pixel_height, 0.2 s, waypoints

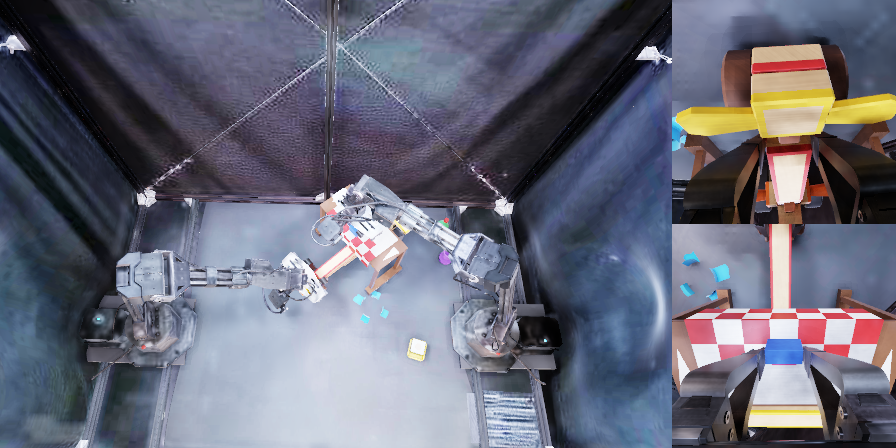R 87 1034 467, -1 100 -1, -62 0 78, 32. L -8 1186 385, 39 87 32, -63 0 78, 31. Camera 1245, 3 91 42, 100 -3 0

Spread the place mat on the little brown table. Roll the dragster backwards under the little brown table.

R356228210501500499526 L320275059499501500487
